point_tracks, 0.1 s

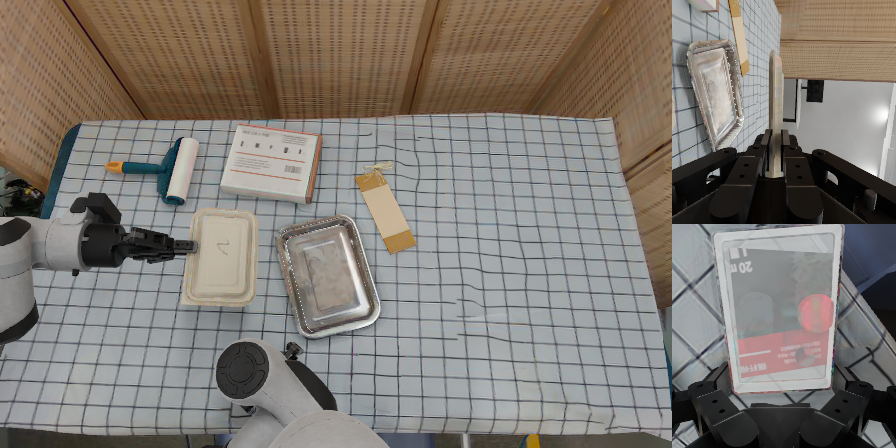R -119 309 800, -1 39 92, -64 70 -30, 85. L -264 42 704, 98 4 18, 18 -37 -91, 9. Camera 870, 1 -37 -93
0: (267.3, 375.8, 0.690)
1: (294.1, 357.1, 0.816)
2: (258.1, 400.1, 0.785)
10: (112.5, 245.8, 0.683)
11: (184.8, 245.4, 0.691)
12: (187.4, 250.5, 0.717)

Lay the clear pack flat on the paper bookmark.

0: (266.3, 376.4, 0.689)
1: (290.7, 360.1, 0.813)
2: (260.0, 395.7, 0.787)
10: (112.6, 245.8, 0.683)
11: (184.8, 245.3, 0.691)
12: (187.5, 250.5, 0.717)
